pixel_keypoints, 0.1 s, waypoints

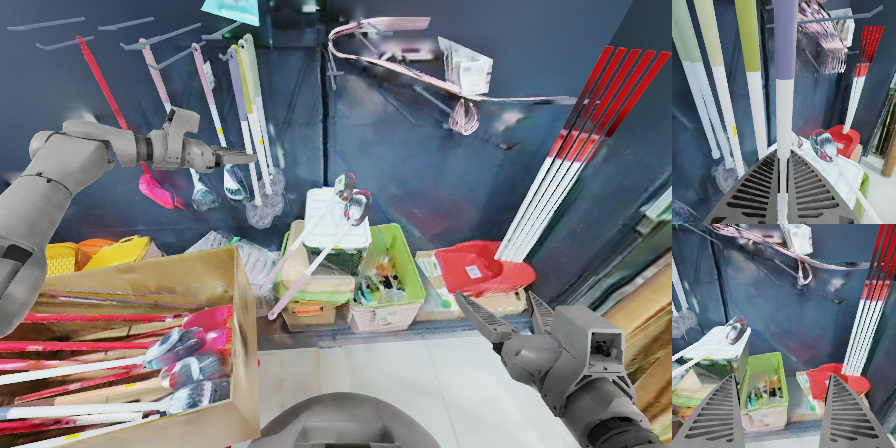R 295 137 504, 3 -33 94, 100 1 -3, 119. L -238 -188 756, 70 -11 71, 65 50 -57, 10. Base. Camera 825, 0 -75 -66

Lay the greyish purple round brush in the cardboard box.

R700683500 L369394479416402486413398479
